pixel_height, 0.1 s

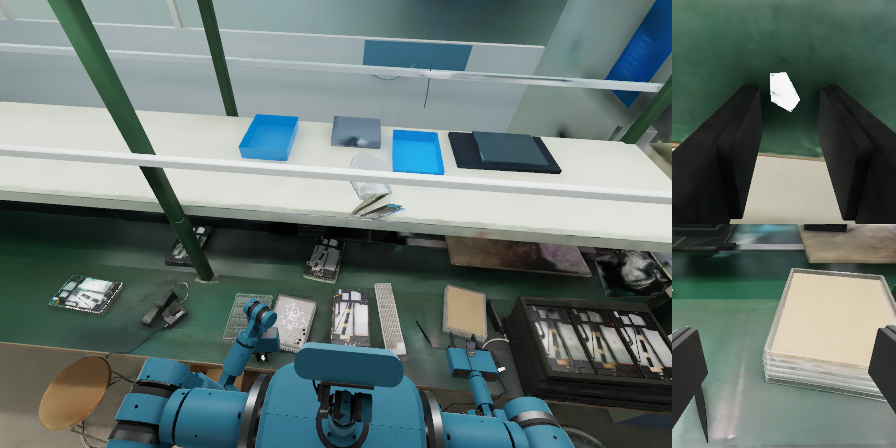R 486 1112 458, 10 34 94, 99 -2 -10, 72. L -256 1237 426, 1 98 -21, 100 0 4, 25. Camera 1252, 2 74 67, 100 -2 0

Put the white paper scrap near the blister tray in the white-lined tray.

R462338140500500500500 L263358015500500500498
